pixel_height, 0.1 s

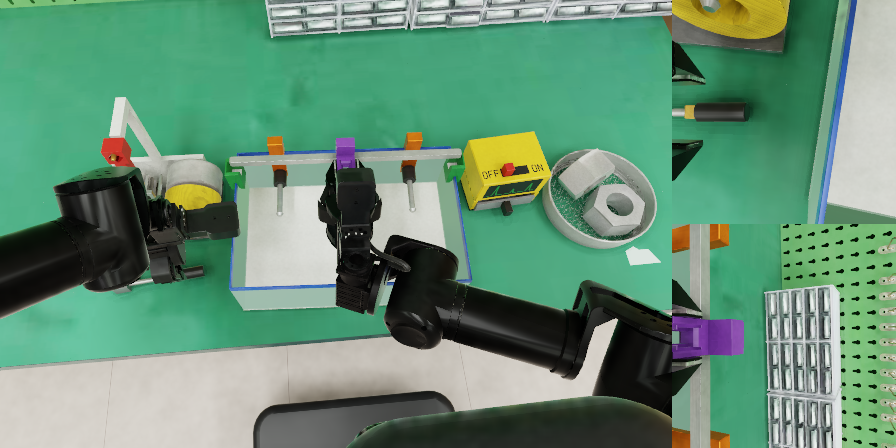R 17 682 409, -5 29 96, 100 2 5, 30. L -277 795 287, -3 100 6, 19 6 -98, 42. Camera 862, 0 91 42, 100 0 0

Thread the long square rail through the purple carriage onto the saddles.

R346175170500501499470 L177264068500500500501
